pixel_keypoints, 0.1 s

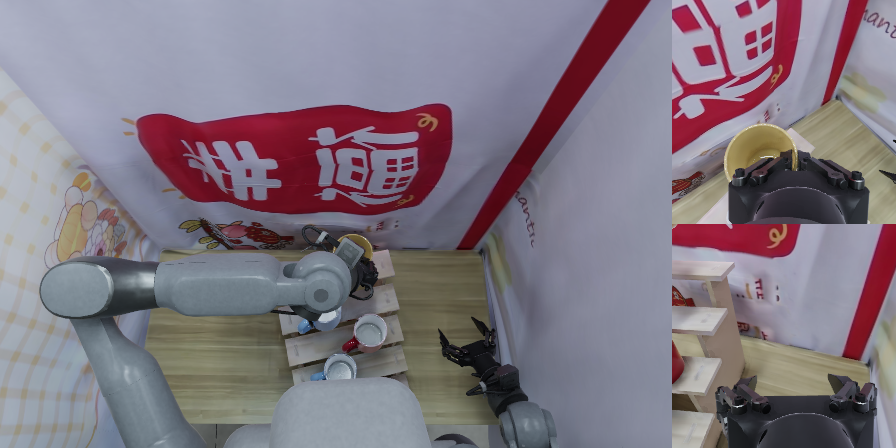R 296 248 1182, -26 -47 84, 94 -31 11, 89. L 72 81 1023, 34 -7 94, 80 54 -25, 8. Camera 1397, -1 -41 -91

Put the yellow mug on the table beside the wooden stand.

L505559509528550509520542507
